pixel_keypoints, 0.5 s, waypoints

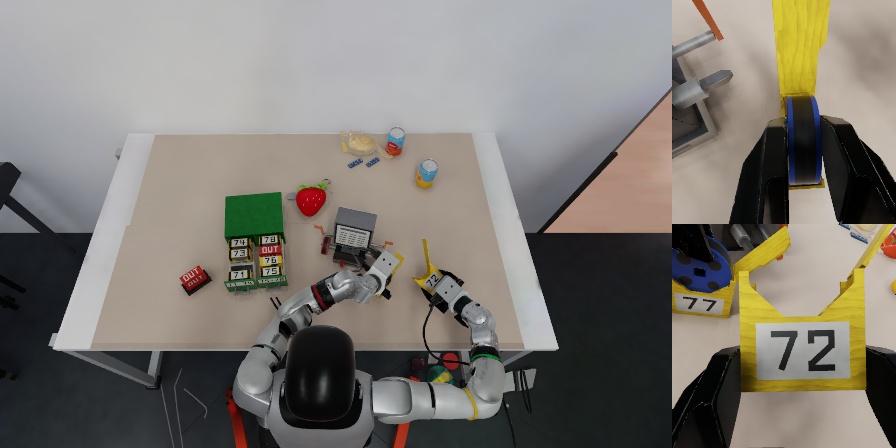R 259 154 1074, -50 -44 75, 68 -73 3, 62. L 136 142 1105, 43 -9 90, 76 57 -31, 17. Camera 1107, 2 -51 -86

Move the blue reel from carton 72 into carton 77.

R629625500587600500605571500 L533594512552584512544575510
